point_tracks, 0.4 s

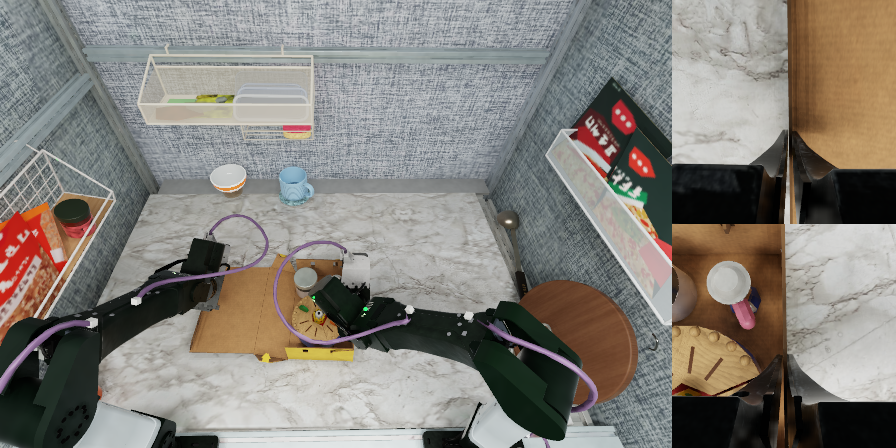R 41 191 804, 5 -20 98, 100 1 -5, 4. L -329 191 820, -26 15 95, 95 23 22, 3. Camera 806, 1 -65 -76
0: (352.5, 326.6, 0.687)
1: (347.9, 302.0, 0.805)
2: (357.6, 302.2, 0.804)
10: (197.8, 304.8, 0.706)
11: (209.3, 301.3, 0.823)
12: (199.7, 299.7, 0.817)

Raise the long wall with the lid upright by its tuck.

0: (352.5, 326.6, 0.687)
1: (348.6, 301.9, 0.805)
2: (356.7, 302.1, 0.804)
10: (214.8, 304.3, 0.706)
11: (209.7, 298.4, 0.813)
12: (201.7, 296.0, 0.805)
